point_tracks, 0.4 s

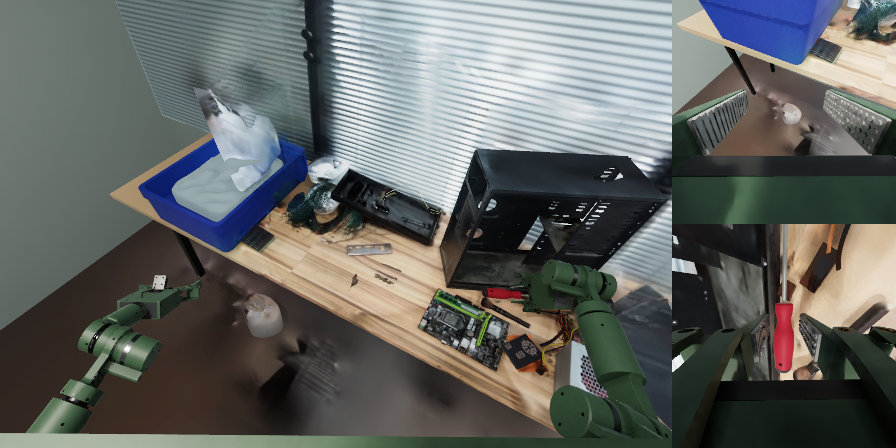R 557 217 987, 3 26 96, -6 96 -26, 37. L -434 169 909, -2 -9 100, 100 2 2, 85. Base. Camera 903, 0 -69 -72
0: (539.1, 292.0, 0.872)
1: (515.7, 284.8, 0.995)
2: (517.3, 303.7, 0.980)
10: (161.3, 296.7, 0.789)
11: (202.1, 283.8, 0.910)
12: (164.7, 283.1, 0.908)
base: (0.000, 0.000, 0.000)

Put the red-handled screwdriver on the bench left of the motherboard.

0: (538.3, 292.3, 0.876)
1: (515.1, 284.6, 1.000)
2: (516.8, 304.5, 0.984)
